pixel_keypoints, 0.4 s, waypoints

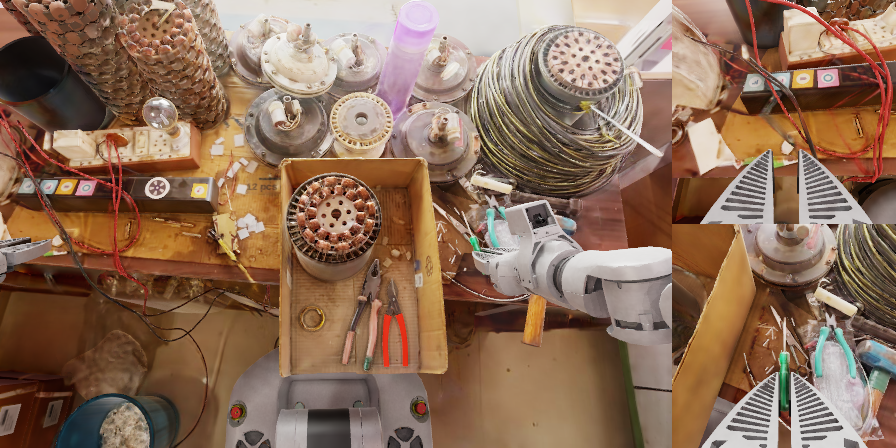R 269 58 731, -10 -3 99, 96 -26 9, 12. L -563 39 746, 3 -14 99, 100 10 -1, 31. Camera 792, 1 -30 -95

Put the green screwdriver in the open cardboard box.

R683562476641552480651547479 L146553501216533501186529501
